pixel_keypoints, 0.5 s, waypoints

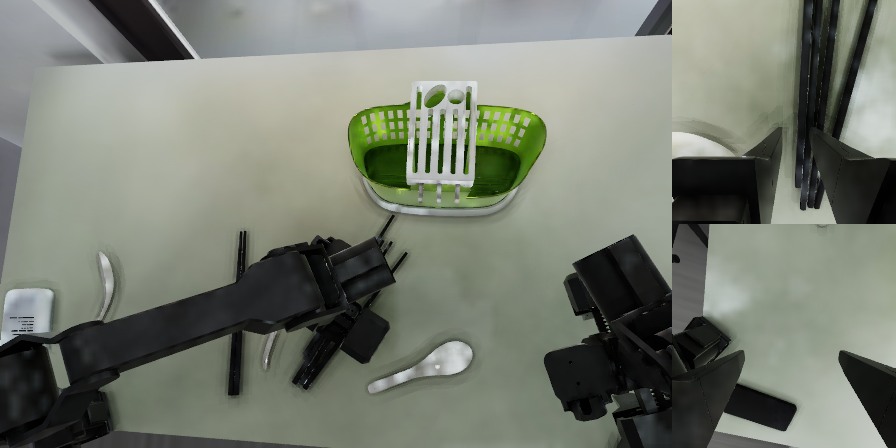R 308 151 608, 17 24 96, -24 -93 27, 86. L -12 123 761, 15 24 96, 82 51 -25, 25. Camera 775, -16 -22 -96

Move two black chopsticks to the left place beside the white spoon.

R808696501786767500750629500 L466606508496634506469607507
